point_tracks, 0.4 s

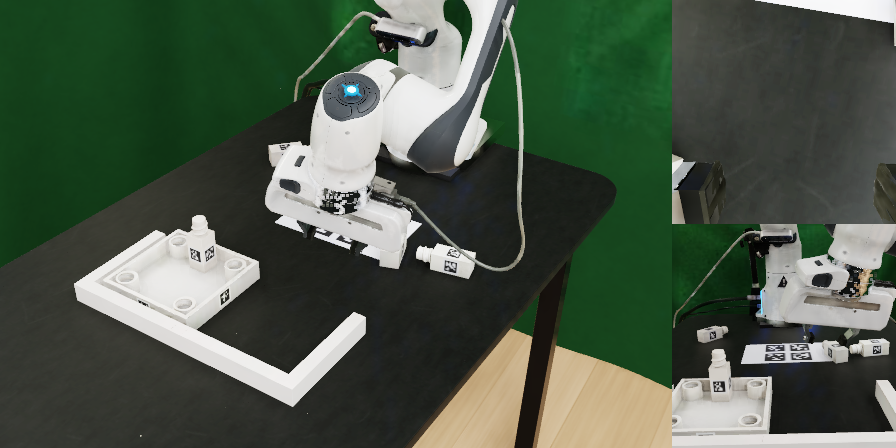R -4 21 1219, -8 62 78, 93 32 -16, 57. Camera 770, 0 -84 -55
0: (339.9, 184.3, 1.125)
1: (308.2, 229.9, 1.226)
2: (358.1, 247.3, 1.213)

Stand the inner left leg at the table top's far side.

0: (379.5, 140.4, 1.227)
1: (349.1, 207.7, 1.296)
2: (398.7, 216.9, 1.278)
